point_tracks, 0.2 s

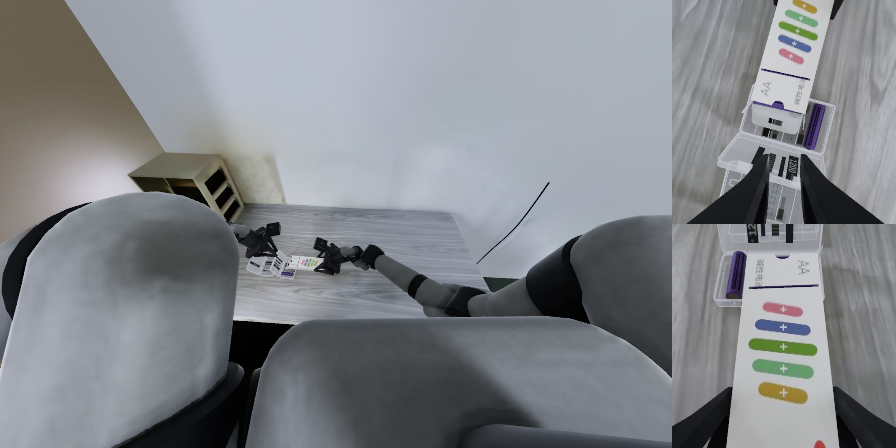R -71 158 747, -78 37 50, 11 -71 70, 54. L -227 105 691, 53 53 66, 15 71 -69, 18. Base. Camera 684, -1 -70 -72
0: (342.3, 255.1, 0.687)
1: (316.5, 272.1, 0.721)
2: (319.8, 256.1, 0.773)
10: (246.8, 236.8, 0.611)
11: (274.0, 256.9, 0.678)
12: (274.8, 248.5, 0.704)
base: (0.000, 0.000, 0.000)

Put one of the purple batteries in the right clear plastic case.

0: (342.7, 256.1, 0.689)
1: (316.9, 272.2, 0.725)
2: (320.1, 257.2, 0.774)
10: (246.8, 236.9, 0.611)
11: (274.0, 256.9, 0.678)
12: (274.8, 248.5, 0.704)
